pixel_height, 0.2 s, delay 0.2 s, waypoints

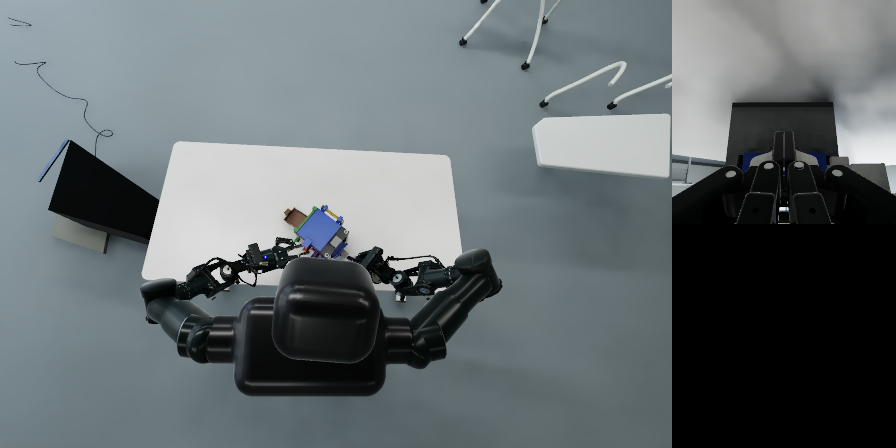R 66 1216 265, -55 71 45, -63 0 -78, 3. L -99 1164 290, 90 24 36, 37 0 -93, 29. Camera 1283, 1 95 31, 100 -1 0

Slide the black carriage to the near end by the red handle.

R347257067500499499499 L305249119500500500499
